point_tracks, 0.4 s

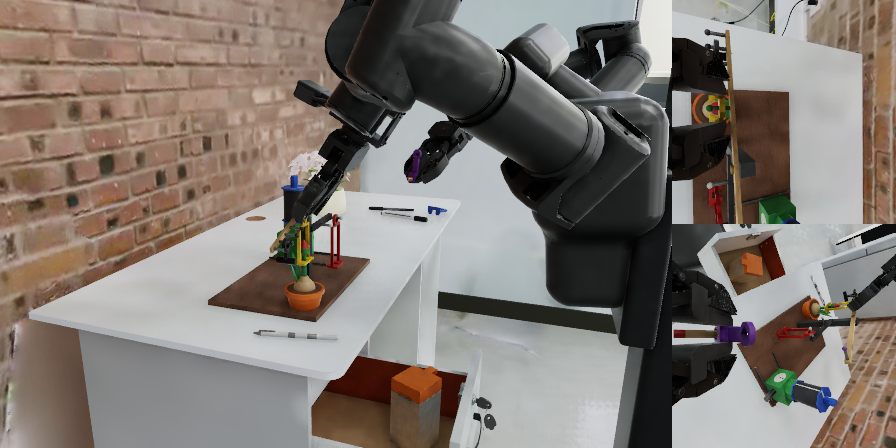R 185 -110 1268, -61 72 -32, -63 -21 75, 18. L -54 -19 965, -51 77 38, 34 -22 91, 30. Camera 423, 0 -96 -27
0: (444.2, 141.4, 1.306)
1: (422.0, 177.5, 1.253)
2: (409.9, 175.2, 1.282)
10: (340.2, 157.9, 0.920)
11: (310.8, 210.7, 0.988)
12: (299.7, 216.5, 0.942)

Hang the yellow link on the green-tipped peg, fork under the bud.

0: (444.3, 141.4, 1.306)
1: (419.1, 177.0, 1.260)
2: (412.7, 175.8, 1.275)
10: (347.1, 147.0, 0.911)
11: (317.0, 200.9, 0.980)
12: (305.9, 206.4, 0.933)
